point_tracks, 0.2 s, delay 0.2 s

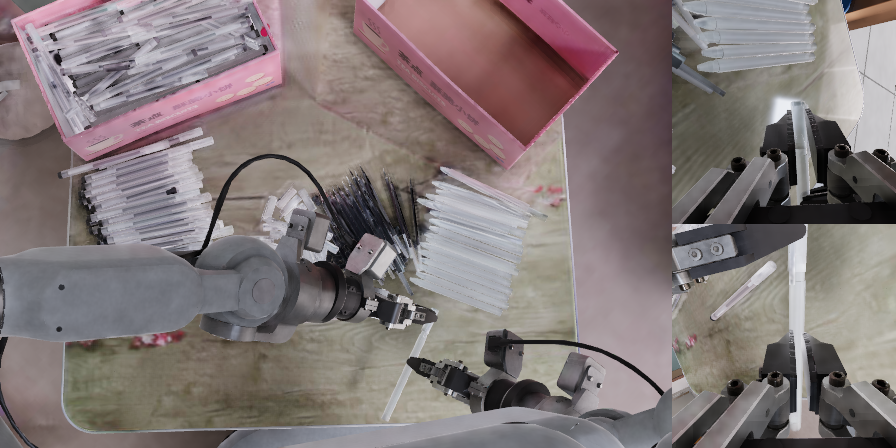R 98 174 1128, -58 -15 80, 69 43 59, 9. L 114 115 1138, 71 22 67, 64 19 -75, 9. Camera 1204, 0 -16 -99
0: (484.3, 393.6, 1.032)
1: (407.8, 360.5, 1.119)
2: (422.4, 368.4, 1.136)
10: (360.6, 301.0, 1.058)
11: (435.6, 319.3, 1.127)
12: (419.3, 313.3, 1.148)

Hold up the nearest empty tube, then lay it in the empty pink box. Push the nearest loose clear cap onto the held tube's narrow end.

0: (484.4, 393.5, 1.032)
1: (410.1, 361.5, 1.122)
2: (420.3, 366.9, 1.134)
10: (359.5, 305.4, 1.058)
11: (432.0, 323.5, 1.130)
12: (420.6, 319.2, 1.145)
